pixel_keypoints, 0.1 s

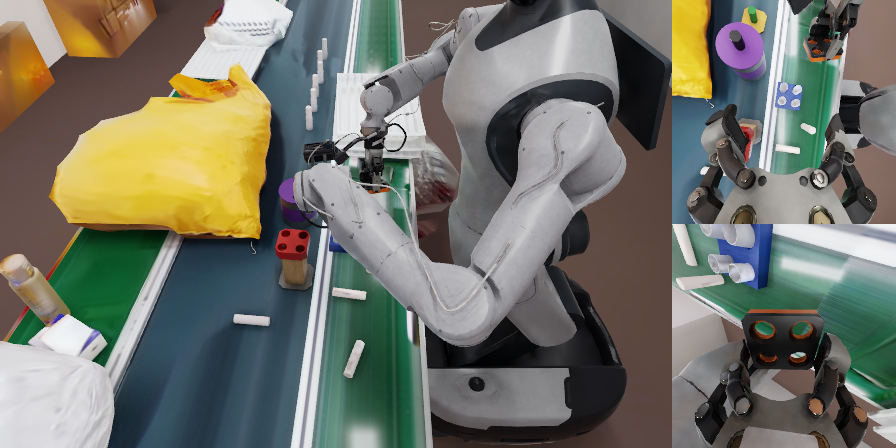R 106 -110 1242, -2 95 33, -16 -32 93, 93. L -5 -60 1015, 6 1 100, 99 -12 -5, 109. Camera 919, 0 -69 -73

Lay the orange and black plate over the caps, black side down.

R527375485529439475524439450 L483451441516434445457450448
